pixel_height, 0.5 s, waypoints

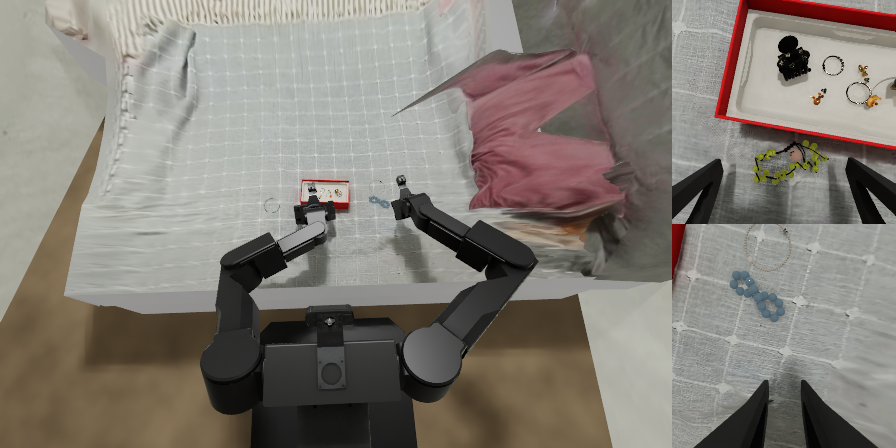R 241 1134 522, -10 94 33, 96 0 30, 25. L -66 1185 539, -8 85 52, 99 0 15, 94. Camera 1235, 1 93 38, 100 -1 0

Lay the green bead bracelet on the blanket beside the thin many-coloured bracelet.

R401209101500500500501 L316214031506484501499
